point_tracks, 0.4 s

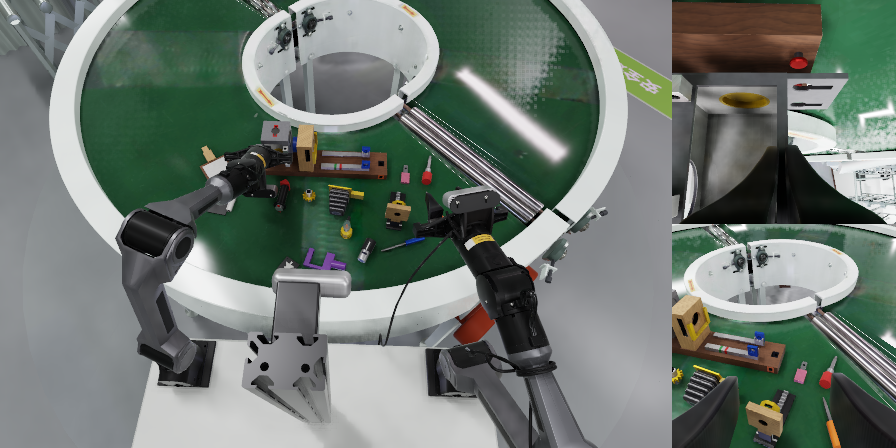R 199 -48 739, -19 -64 74, 98 -20 9, 53. L -184 -188 1033, 3 -42 91, -100 -3 2, 6. Camera 921, 1 -47 -88
0: (474.1, 241.8, 0.650)
1: (425.7, 201.4, 0.736)
2: (463.7, 193.8, 0.742)
10: (254.2, 163.7, 0.924)
11: (259.2, 150.5, 1.034)
12: (269.3, 150.7, 1.033)

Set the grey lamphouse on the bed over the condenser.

0: (474.0, 241.7, 0.650)
1: (425.3, 201.4, 0.735)
2: (464.1, 193.7, 0.742)
10: (254.4, 167.4, 0.932)
11: (261.3, 153.4, 1.041)
12: (269.0, 153.7, 1.040)
